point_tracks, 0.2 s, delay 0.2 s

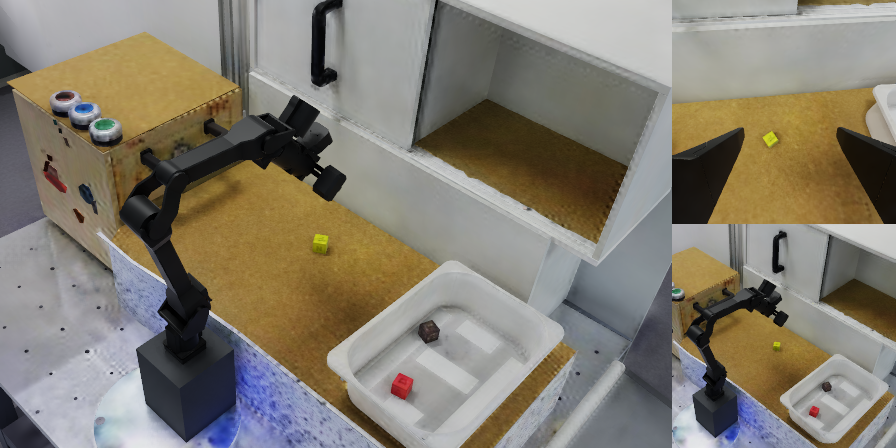R -28 -97 1534, 47 25 85, 68 51 -53, 86. Camera 1184, 6 -76 -65
0: (292.3, 158.4, 1.432)
1: (305.7, 165.3, 1.562)
2: (339.6, 189.8, 1.505)

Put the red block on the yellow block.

0: (350.7, 193.1, 1.406)
1: (371.4, 213.0, 1.523)
2: (384.1, 247.8, 1.446)
